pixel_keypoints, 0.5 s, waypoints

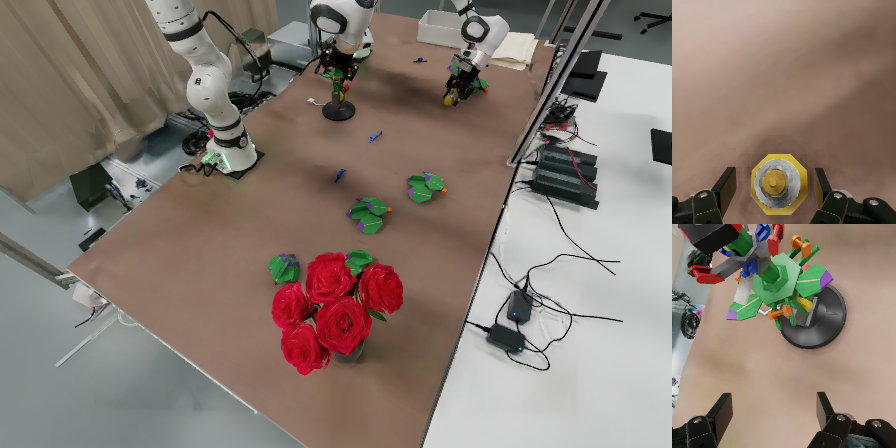R -7 -564 1183, -23 18 96, 89 43 14, 74. L 543 -588 1471, -43 70 57, -42 -71 56, 68. Camera 866, -3 -60 -80

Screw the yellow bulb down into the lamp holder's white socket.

R506249500486271499510291500 L629280501607310502618323502
